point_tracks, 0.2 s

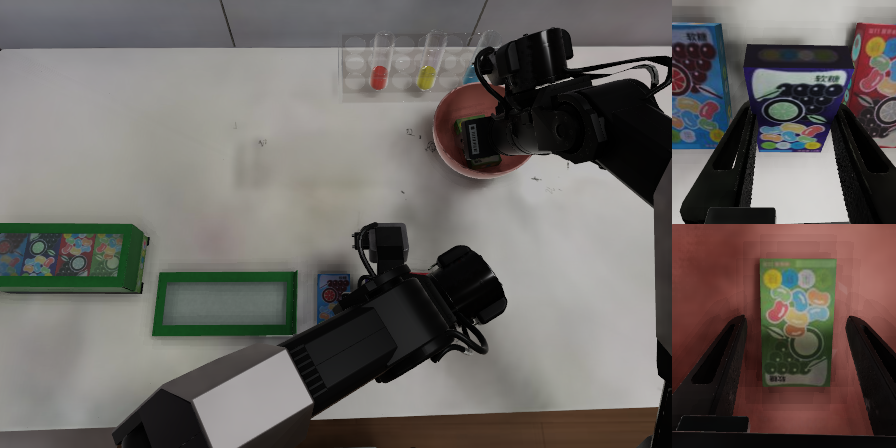R 213 -127 640, -9 -14 99, 98 -19 7, 61. L 62 110 583, 2 7 100, 100 -1 -2, 45. Camera 622, 0 -31 -95
0: (524.5, 130.8, 0.522)
1: (455.3, 141.6, 0.637)
2: (508.2, 131.9, 0.643)
10: (392.7, 320.3, 0.464)
11: (407.1, 306.4, 0.583)
12: (357.9, 306.8, 0.584)

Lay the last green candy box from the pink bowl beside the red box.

0: (521.2, 136.3, 0.532)
1: (455.6, 145.5, 0.648)
2: (503.7, 136.6, 0.653)
10: (390.6, 316.1, 0.480)
11: (401.8, 304.1, 0.600)
12: (357.8, 304.5, 0.600)
